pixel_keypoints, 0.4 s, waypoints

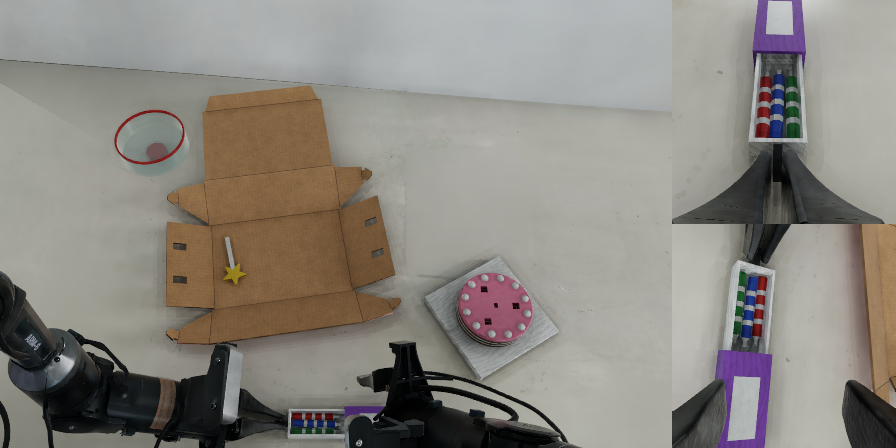R 39 207 607, -46 9 88, -5 -100 7, 60. L -76 238 660, 80 31 52, 0 86 -51, 5. Camera 713, 0 -51 -86

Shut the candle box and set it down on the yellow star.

R613766533558846494553729542 L343775500436808502437782498
